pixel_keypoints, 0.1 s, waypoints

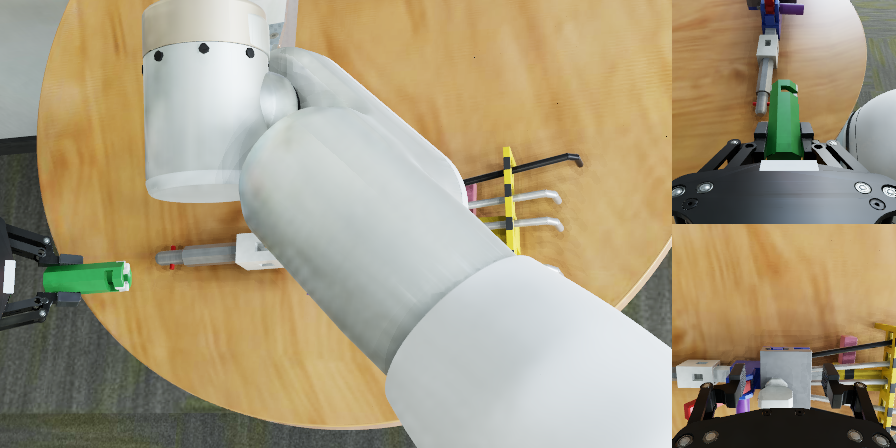R 12 -26 697, 28 11 95, 96 -8 -28, 60. L -215 44 767, 94 7 35, 4 96 -29, 22. Camera 715, -29 -29 -91

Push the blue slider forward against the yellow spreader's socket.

R464405501463454501575438499 L100573505220602510222565502
